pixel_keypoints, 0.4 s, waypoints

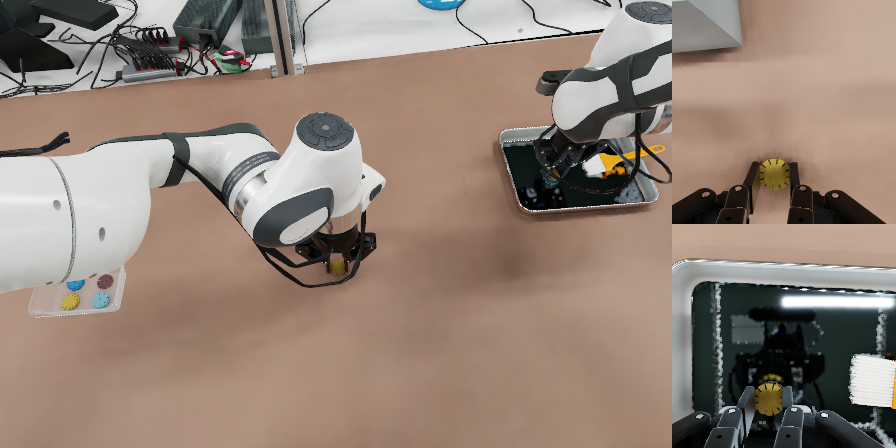R 427 -105 949, 1 52 86, 99 -12 6, 28. L 2 72 876, 5 51 86, 100 -5 -2, 28. Camera 799, -4 -52 -85

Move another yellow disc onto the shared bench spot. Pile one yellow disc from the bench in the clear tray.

R720350438682420444711415444 L454480412471538423454538422
